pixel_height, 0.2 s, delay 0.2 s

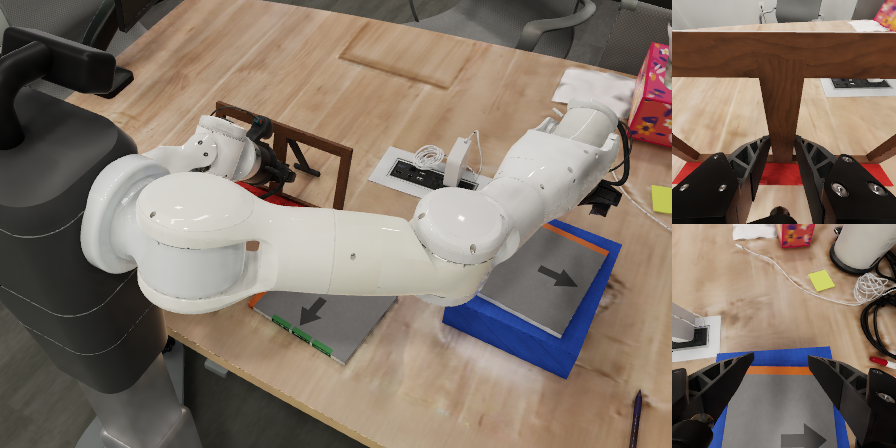R 407 857 820, 27 88 39, 82 0 -57, 68. L -114 908 954, 32 73 60, 88 0 -47, 26. Camera 1009, 0 74 67, 100 0 0

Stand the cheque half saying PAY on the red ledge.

R571204152500500500501 L276172100500500500523
